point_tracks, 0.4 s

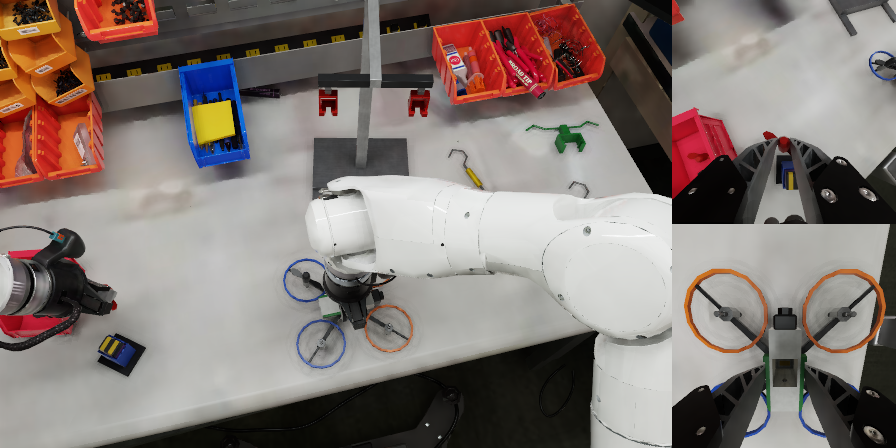R 12 135 922, 0 48 88, 23 86 -46, 39. L -360 110 846, 25 17 95, 90 32 -29, 14. Camera 916, 0 -47 -88
0: (344.4, 275.3, 0.816)
1: (339.1, 287.4, 0.936)
2: (347.4, 319.4, 0.908)
10: (47.5, 290.5, 0.731)
11: (114.0, 298.1, 0.841)
12: (97.1, 290.4, 0.851)

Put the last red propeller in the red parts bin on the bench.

0: (344.5, 275.2, 0.816)
1: (341.8, 297.7, 0.927)
2: (344.6, 308.6, 0.917)
10: (19.3, 279.6, 0.731)
11: (80.9, 288.6, 0.845)
12: (70.0, 285.4, 0.849)
